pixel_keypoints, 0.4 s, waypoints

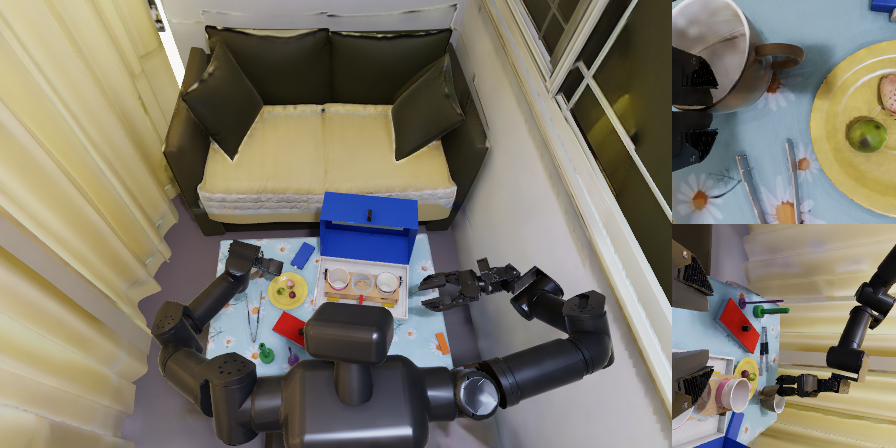R 264 215 1222, -95 24 22, -9 -84 54, 36. L -335 186 1469, -22 40 89, -20 87 -45, 5. Camera 1392, 1 -55 -84

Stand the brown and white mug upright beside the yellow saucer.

R627594500589621498585592502 L409561500406586496410567503
